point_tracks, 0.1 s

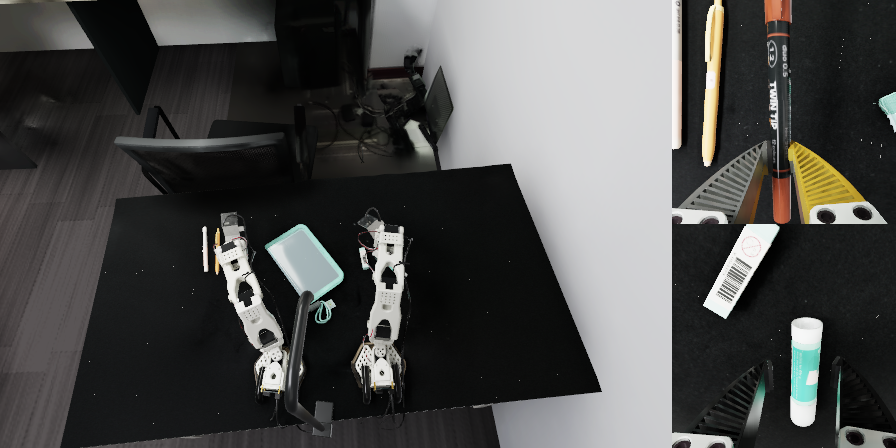R 135 84 1019, 2 48 88, 72 -62 32, 32. L -247 73 1013, -13 11 99, 98 -15 14, 9. Camera 976, -2 -49 -87
0: (392.3, 235.4, 0.914)
1: (380.6, 262.6, 1.011)
2: (394.2, 249.7, 1.028)
10: (235.1, 249.7, 0.894)
11: (246.6, 251.0, 1.015)
12: (235.3, 252.8, 1.010)

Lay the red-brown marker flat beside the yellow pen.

0: (393.4, 236.0, 0.915)
1: (381.6, 262.8, 1.013)
2: (395.2, 249.8, 1.029)
10: (223.1, 250.3, 0.921)
11: (235.0, 257.1, 1.038)
12: (227.3, 257.8, 1.036)
